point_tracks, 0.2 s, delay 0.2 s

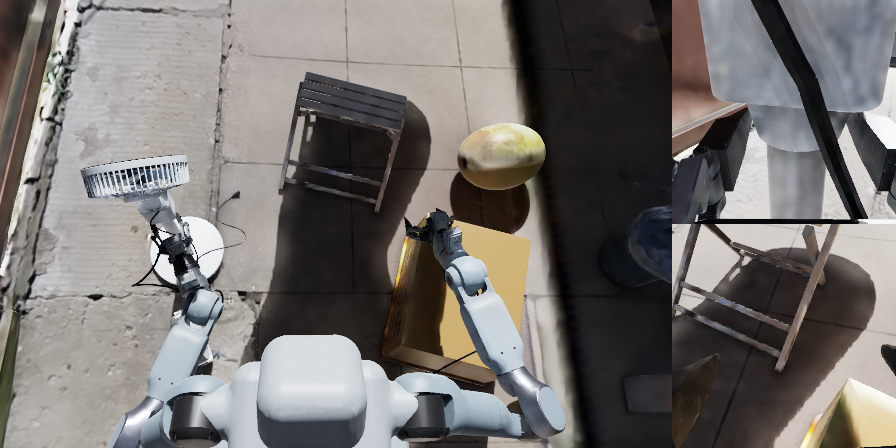R 254 -33 1479, -26 -55 79, 96 -26 13, 101. L -486 -32 1369, -45 -87 20, 88 -41 22, 58. Camera 1749, 5 -34 -94
0: (437.1, 235.8, 1.384)
1: (401.4, 218.2, 1.471)
2: (439.0, 208.0, 1.487)
10: (178.5, 250.5, 1.345)
11: (175.3, 207.0, 1.377)
12: (148.2, 218.3, 1.360)

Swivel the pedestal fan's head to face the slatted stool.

10: (165.3, 255.0, 1.337)
11: (173.9, 211.7, 1.373)
12: (149.4, 214.9, 1.363)
